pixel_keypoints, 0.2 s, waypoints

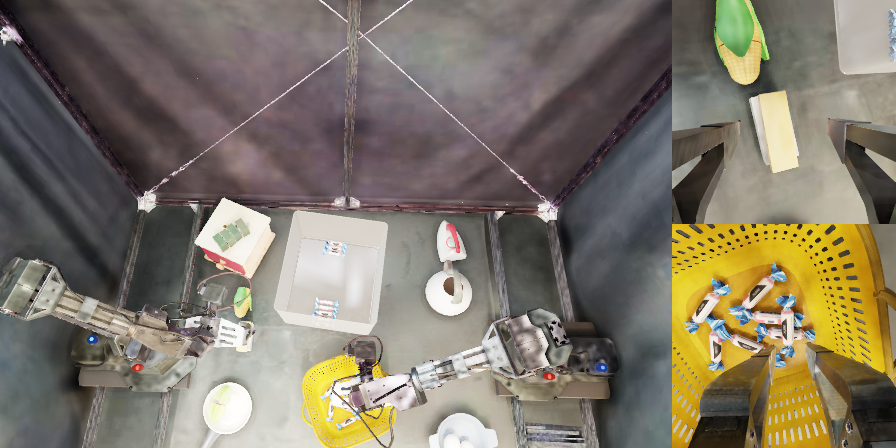R 65 408 1117, -1 34 94, 100 -4 3, 24. L -244 257 1161, 33 6 94, 94 10 -33, 62. Camera 1243, 0 -43 -90

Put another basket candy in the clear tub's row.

R531757518516758516537757516 L373668500416660500388651500
